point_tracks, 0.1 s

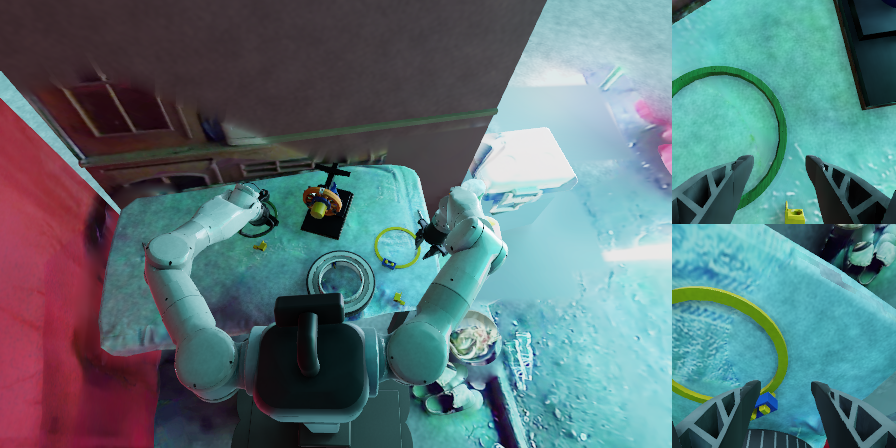R 286 97 1382, -30 61 73, 48 76 -44, 42. L -249 -10 1437, 16 20 97, 89 39 -23, 41. Camera 1320, 0 -50 -86
0: (436.1, 231.3, 1.294)
1: (414.3, 245.1, 1.396)
2: (424.5, 259.3, 1.369)
10: (254.6, 213.5, 1.321)
11: (273.8, 224.5, 1.430)
12: (259.2, 217.8, 1.444)

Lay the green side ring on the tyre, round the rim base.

0: (436.1, 231.3, 1.294)
1: (414.4, 245.2, 1.396)
2: (424.4, 259.2, 1.369)
10: (255.5, 213.5, 1.326)
11: (272.1, 223.6, 1.437)
12: (261.9, 219.0, 1.447)
